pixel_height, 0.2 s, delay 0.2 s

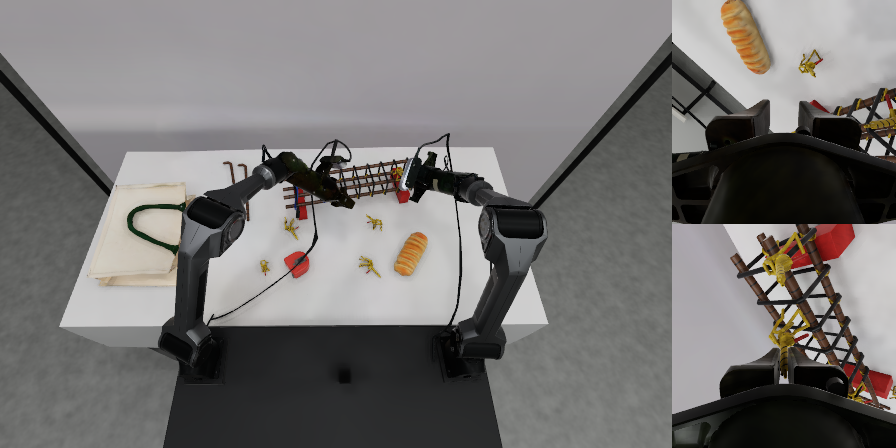R 219 814 656, -46 59 67, -35 57 -74, 6. L 41 821 557, 71 70 1, -52 52 67, 26. Camera 1003, 1 86 51, 100 -1 0

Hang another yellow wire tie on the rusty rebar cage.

R408173187500502499495 L352202169531529510499
